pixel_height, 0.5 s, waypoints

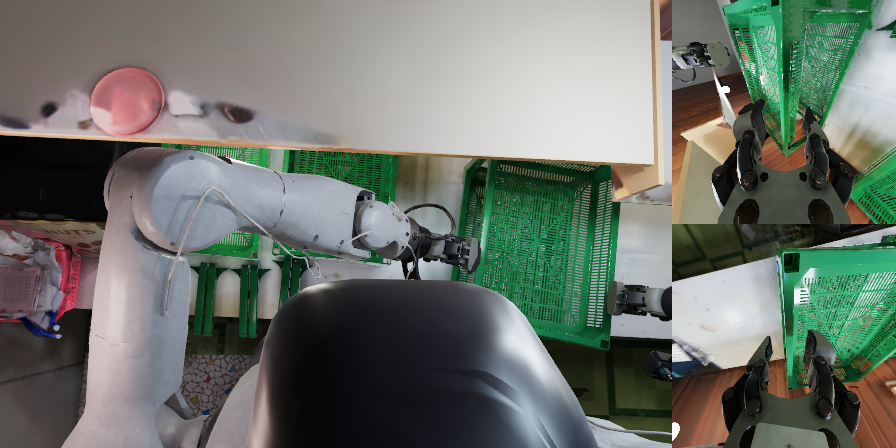R 522 808 -4, -11 99 2, -98 -11 19, 45. L 237 819 80, 81 56 -15, -55 83 11, 49. Camera 1072, 0 99 17, 100 0 0

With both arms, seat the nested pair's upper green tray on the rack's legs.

R637301294501500498501 L452252271500500500501
